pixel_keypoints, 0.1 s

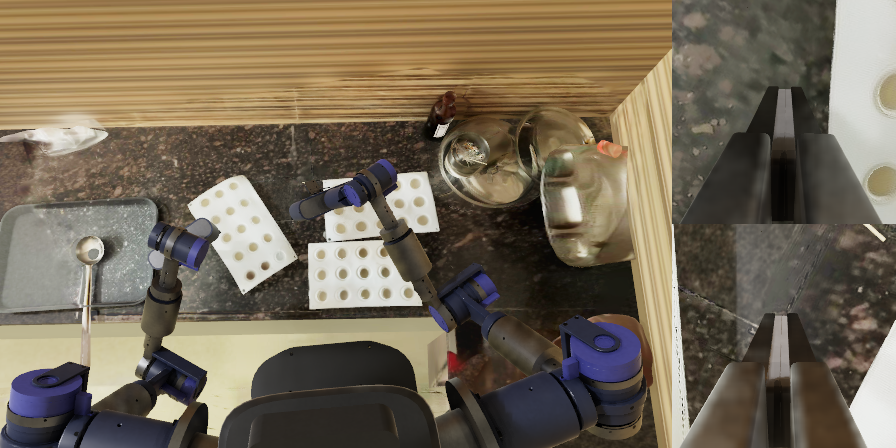R -75 -48 1332, -37 5 93, 85 -38 36, 0. L -352 67 1306, -1 14 99, 81 -58 9, 0. Camera 1323, -1 -34 -94

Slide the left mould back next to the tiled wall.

R466466510447473508454468508 L351532500367535500361542500
